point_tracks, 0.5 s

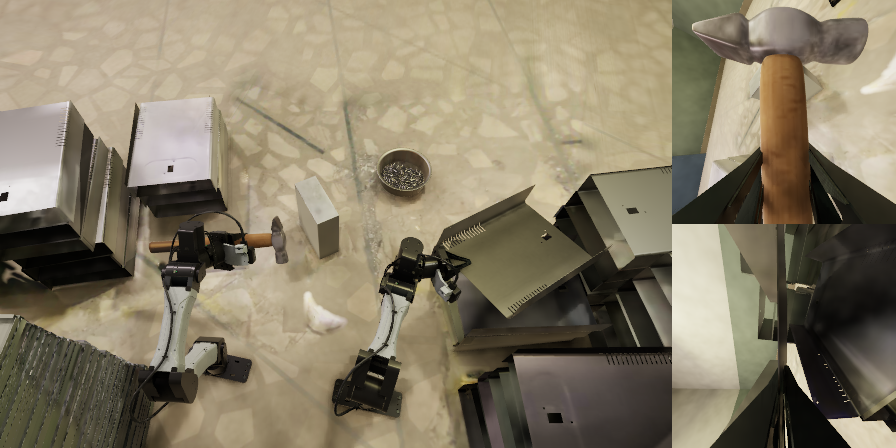R 344 104 1170, 98 -9 17, -6 67 74, 3. L -257 50 1224, 55 -26 79, 11 96 24, 39. Camera 1364, 0 -53 -85
0: (422.6, 267.8, 1.150)
1: (466.7, 260.4, 1.161)
2: (464.3, 265.7, 1.178)
10: (209.9, 255.5, 1.129)
11: (245.3, 251.9, 1.231)
12: (242.0, 231.7, 1.216)

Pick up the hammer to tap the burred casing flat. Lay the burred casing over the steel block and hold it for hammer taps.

0: (422.7, 267.9, 1.154)
1: (466.5, 261.1, 1.166)
2: (464.4, 265.7, 1.181)
10: (206.5, 253.2, 1.128)
11: (241.4, 242.0, 1.223)
12: (240.2, 235.2, 1.218)
